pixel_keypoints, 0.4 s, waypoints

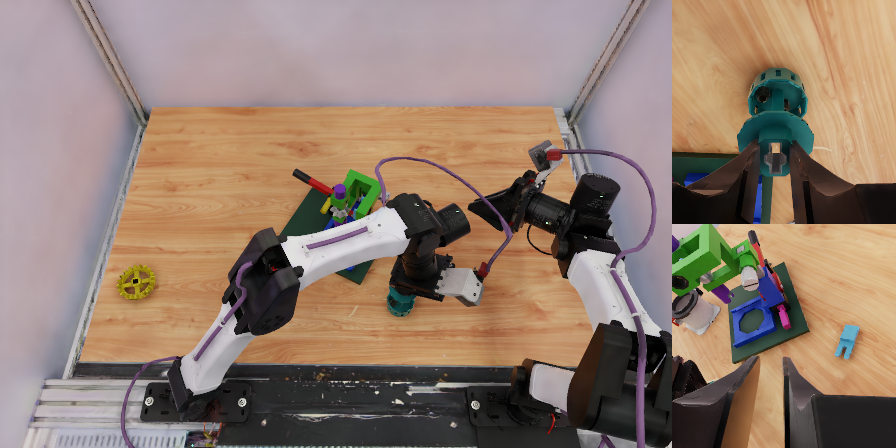R 265 -39 882, -77 -43 47, 63 -37 68, 19. L 141 124 924, 24 59 77, -42 78 -46, 22. Camera 954, -2 -52 -86

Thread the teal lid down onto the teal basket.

R704511499638473502645465498 L564550505570608508575590501
